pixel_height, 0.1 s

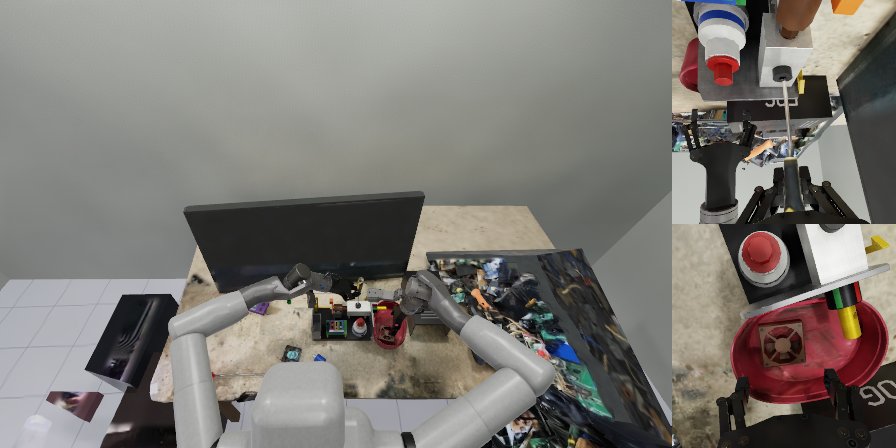R 217 1036 499, -19 98 5, 25 -1 97, 72. L 85 942 575, 78 60 18, -21 -2 98, 15. Camera 1149, 1 72 70, 100 -1 0

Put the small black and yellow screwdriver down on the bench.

R392323113500500500501 L357291211500500499485
